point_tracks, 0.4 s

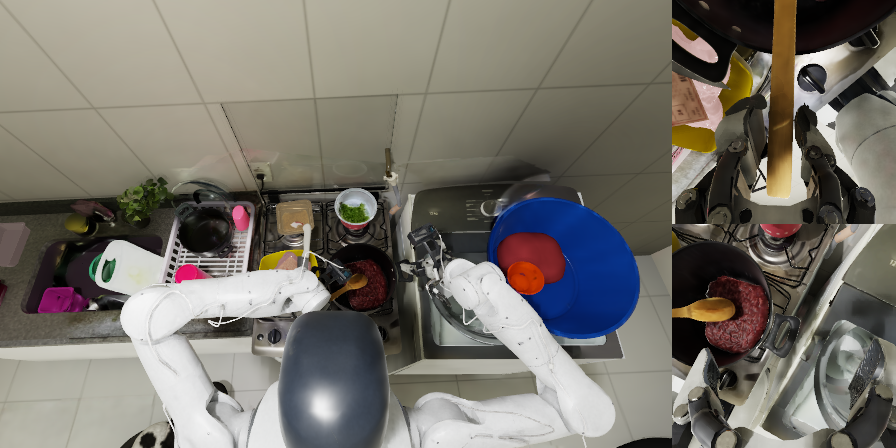R 240 93 977, -32 -18 93, 88 -43 21, 119. L -43 241 1014, 12 34 93, 68 66 -33, 23. Camera 1201, -1 -46 -89
0: (443.9, 268.7, 0.865)
1: (398.6, 267.0, 0.962)
2: (437.9, 245.4, 0.992)
10: (314.8, 298.8, 0.902)
11: (326.7, 309.3, 1.007)
12: (317.1, 298.8, 1.021)

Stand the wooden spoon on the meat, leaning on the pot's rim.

0: (443.8, 268.7, 0.865)
1: (398.3, 267.1, 0.962)
2: (438.0, 245.3, 0.992)
10: (316.9, 299.3, 0.915)
11: (325.1, 307.3, 1.023)
12: (320.8, 302.4, 1.030)
